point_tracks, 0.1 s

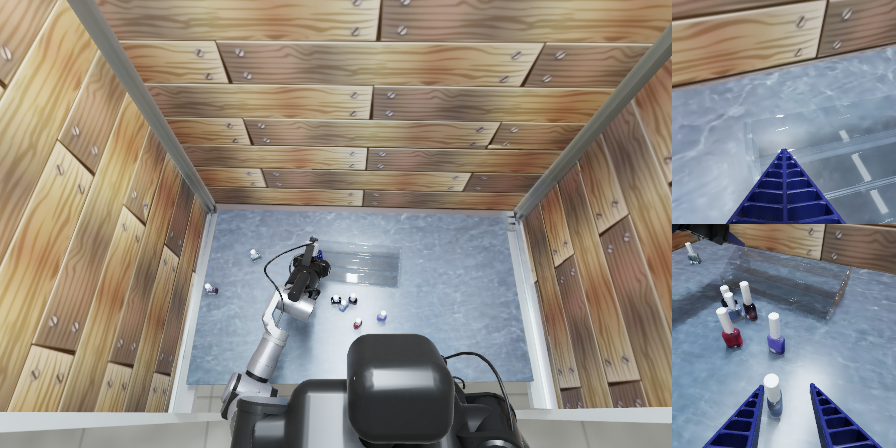R 225 370 1140, -40 -52 76, 89 -41 19, 42. L -56 96 1301, 26 -49 83, 96 25 -15, 0. Camera 1302, -2 -45 -89
0: (433.7, 378.6, 1.049)
1: (401.2, 350.8, 1.134)
2: (418.8, 341.0, 1.146)
10: (308.9, 272.5, 1.201)
11: (322.6, 252.5, 1.300)
12: (317.2, 251.0, 1.303)

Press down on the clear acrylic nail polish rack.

0: (432.8, 379.2, 1.051)
1: (400.2, 351.6, 1.135)
2: (417.3, 341.7, 1.147)
10: (310.2, 268.7, 1.208)
11: (324.1, 249.0, 1.305)
12: (318.7, 247.5, 1.309)
